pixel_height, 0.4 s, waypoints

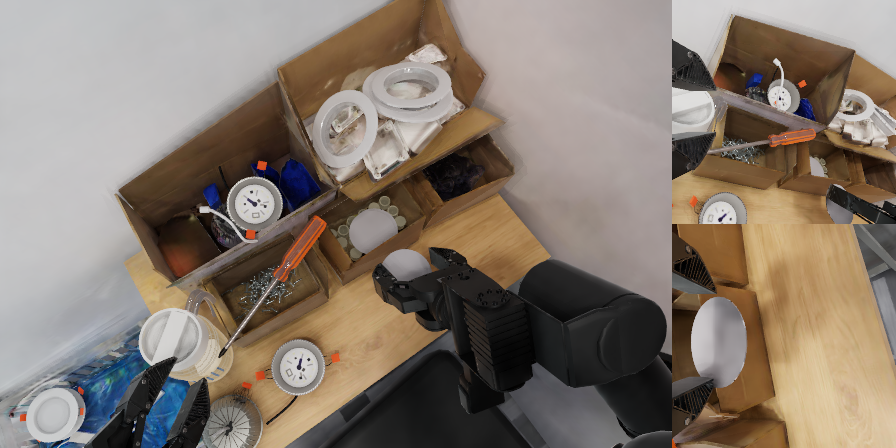R 107 702 167, -21 83 52, -95 -5 -32, 75. L -164 573 7, 15 60 78, 68 51 -52, 39. Camera 816, 1 95 31, 100 -1 0

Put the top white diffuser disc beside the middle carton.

R380307029493498493497 L181379243500500500501
